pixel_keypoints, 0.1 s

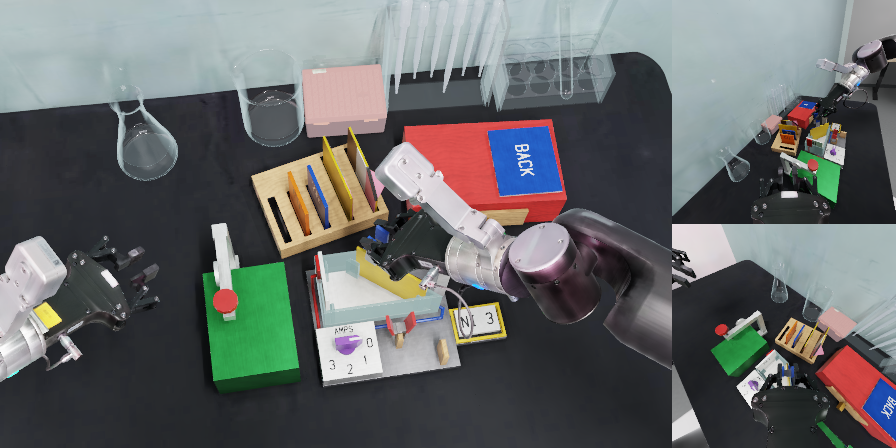R 50 15 998, -60 -13 79, 60 -73 34, 21. L -210 45 917, 63 -42 66, 66 73 -17, 17. Camera 1084, 0 -42 -91

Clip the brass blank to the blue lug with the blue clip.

R613524518534523517542503510 L209646500316585500293542500
